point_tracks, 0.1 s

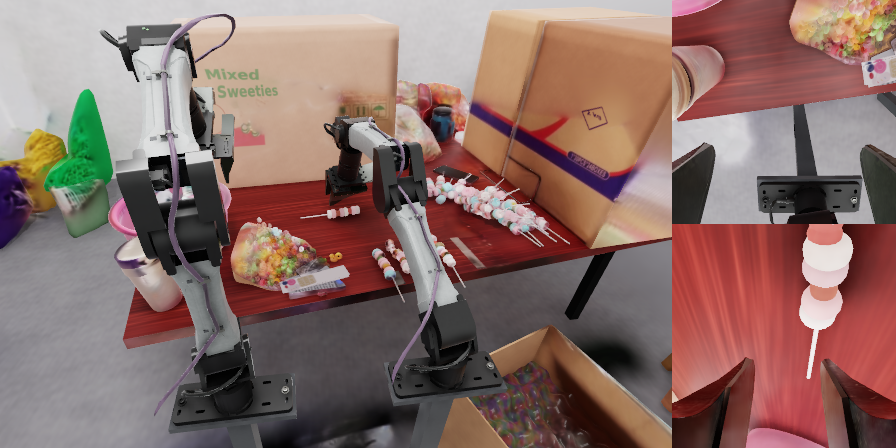R -12 -81 1095, -10 58 81, 25 80 -54, 39. L -252 -91 698, -6 46 89, 99 -5 9, 87. Camera 637, 0 -82 -58
0: (336.1, 167.8, 0.998)
1: (329.5, 188.9, 1.111)
2: (334.5, 204.3, 1.079)
10: (181.6, 132.2, 0.591)
11: (230.8, 174.4, 0.703)
12: (172.1, 176.7, 0.693)

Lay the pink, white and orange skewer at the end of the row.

0: (336.5, 167.9, 0.998)
1: (329.7, 188.8, 1.111)
2: (334.7, 204.4, 1.079)
10: (181.6, 132.2, 0.591)
11: (230.8, 174.3, 0.702)
12: (172.1, 176.7, 0.693)
